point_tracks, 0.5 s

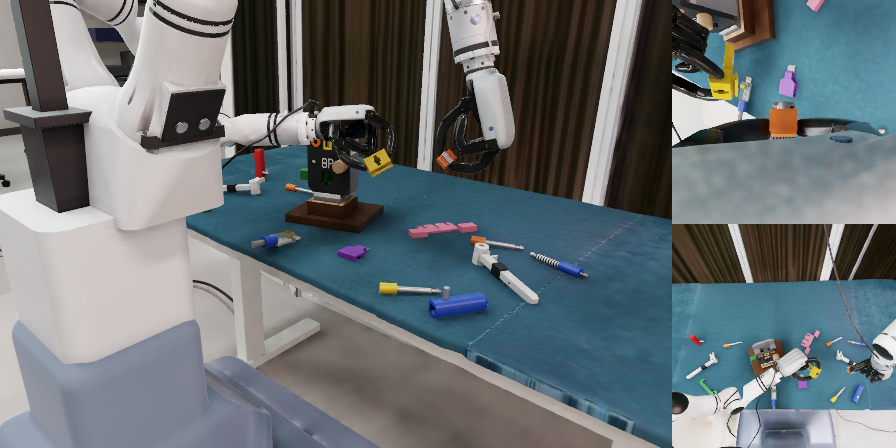R 163 -95 761, -42 47 78, 64 76 -12, 17, tips -9 100 116, -25 114 147, -24 69 86, -40 74 73, -55 78 62. L 65 -105 853, 40 75 -53, 87 -49 -3, 39, tips -12 92 124, 3 128 151, 10 72 83, 28 75 80, 45 79 71. Camera 377, 0 -94 -35
0: (500.5, 107.1, 0.668)
1: (438.0, 150.1, 0.764)
2: (454.7, 169.0, 0.759)
3: (-0.009, 0.100, 0.116)
4: (-0.025, 0.114, 0.147)
5: (-0.024, 0.069, 0.086)
6: (-0.040, 0.074, 0.073)
7: (-0.055, 0.078, 0.062)
10: (345.6, 114.1, 0.916)
11: (390.9, 151.7, 0.852)
12: (359.8, 169.2, 0.854)
13: (-0.012, 0.092, 0.124)
14: (0.003, 0.128, 0.151)
15: (0.010, 0.072, 0.083)
16: (0.028, 0.075, 0.080)
17: (0.045, 0.079, 0.071)

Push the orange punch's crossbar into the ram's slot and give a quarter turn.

0: (454.7, 111.6, 0.690)
1: (395.3, 150.4, 0.781)
2: (402.5, 161.4, 0.780)
10: (345.6, 114.2, 0.916)
11: (380.6, 157.5, 0.853)
12: (370.0, 163.5, 0.853)
13: (-0.012, 0.092, 0.125)
14: (0.003, 0.127, 0.151)
